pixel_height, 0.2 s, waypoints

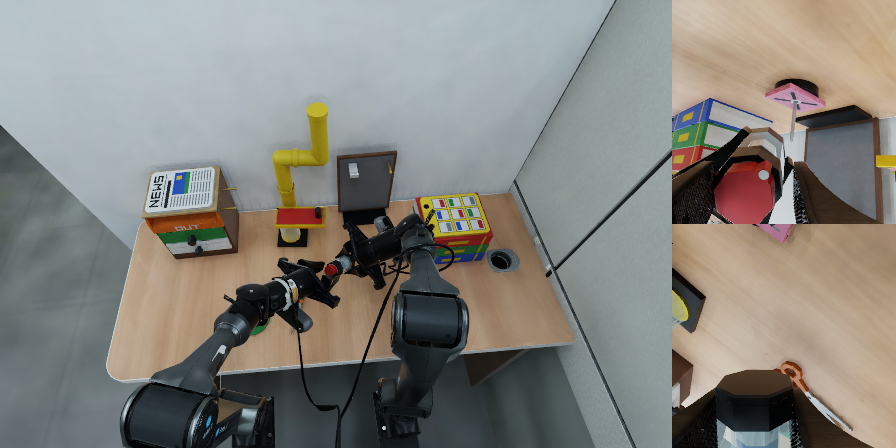R 6 807 426, -60 79 14, 44 47 -76, 36. L -36 783 388, 57 58 58, -76 11 64, 44. Camera 916, -2 83 55, 100 2 0

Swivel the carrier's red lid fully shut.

R348261106500503499464 L328271138497497494503
